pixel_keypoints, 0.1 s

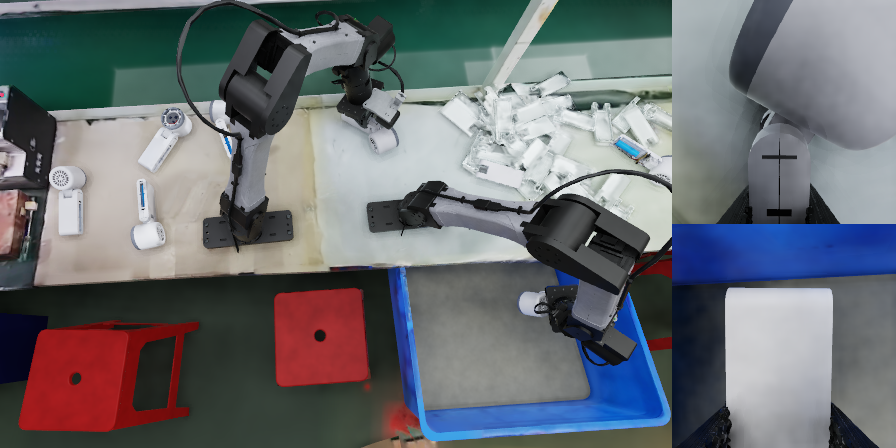R 535 179 928, 39 -7 92, 15 99 2, 41. L 70 -245 926, 21 40 89, -54 81 -24, 20. Camera 859, 0 -28 -96

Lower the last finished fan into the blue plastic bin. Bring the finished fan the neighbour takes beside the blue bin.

R722614558717583549716595550 L521293500527351503532342497
